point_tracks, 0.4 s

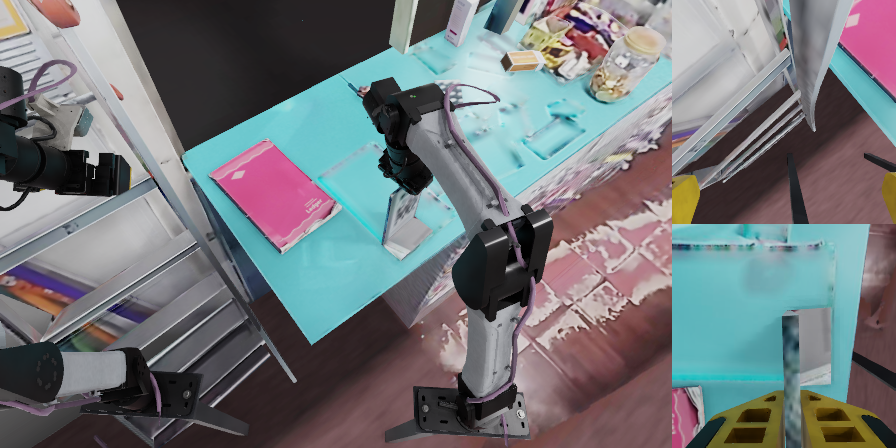R 147 -80 794, 24 31 92, 68 62 -38, 6. L -391 -72 641, 1 5 100, 100 3 -1, 94. Camera 827, 2 -50 -86
0: (406.0, 154.9, 0.683)
1: (405.7, 179.6, 0.799)
2: (415.7, 187.3, 0.789)
10: (31.3, 163.7, 0.521)
11: (125.1, 179.6, 0.640)
12: (53.5, 177.9, 0.642)

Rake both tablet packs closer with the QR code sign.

0: (410.5, 145.7, 0.659)
1: (409.9, 171.7, 0.774)
2: (417.7, 177.9, 0.767)
